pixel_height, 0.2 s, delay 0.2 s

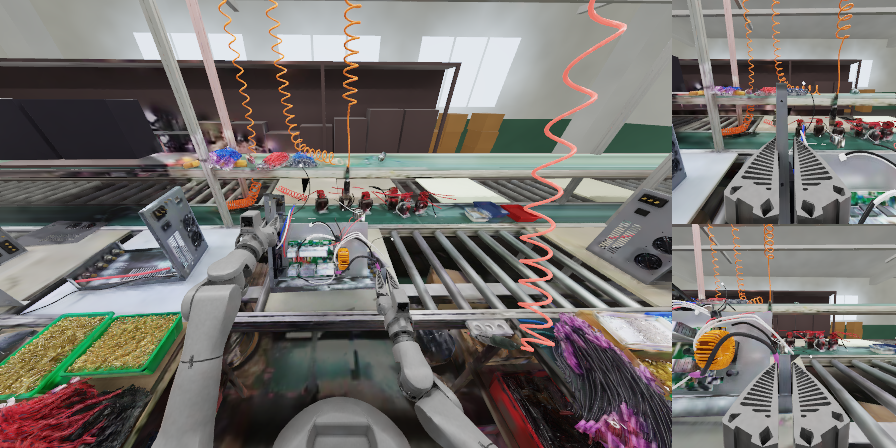R 186 566 513, -2 2 100, 100 -1 2, 23. L -245 380 617, -2 14 99, 100 0 2, 25. Base. Camera 717, 0 55 84, 100 0 0

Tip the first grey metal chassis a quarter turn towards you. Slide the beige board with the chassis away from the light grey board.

R383278137502500500477 L271223332500500500475 B500500500
